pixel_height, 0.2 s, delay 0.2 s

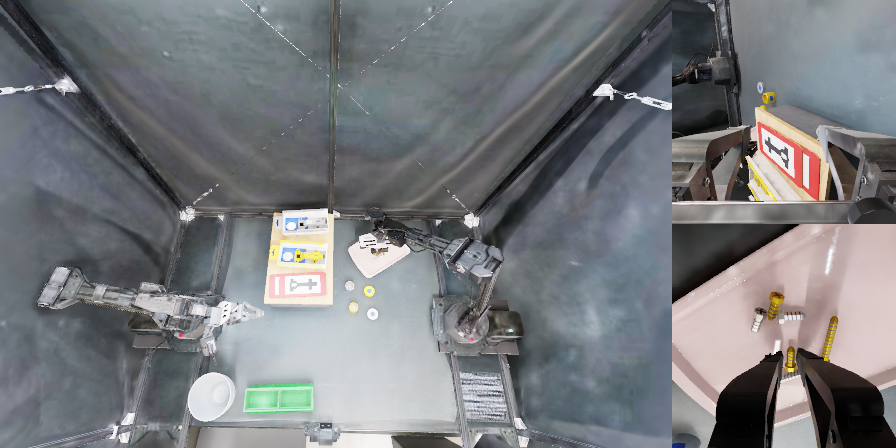R 190 1118 430, 1 100 -1, 100 -1 9, 8. L -219 956 160, 81 58 -1, -58 81 0, 62. Camera 1135, 2 90 44, 100 -3 0

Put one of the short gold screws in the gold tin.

R373262052512478506492 L256315179500500500501
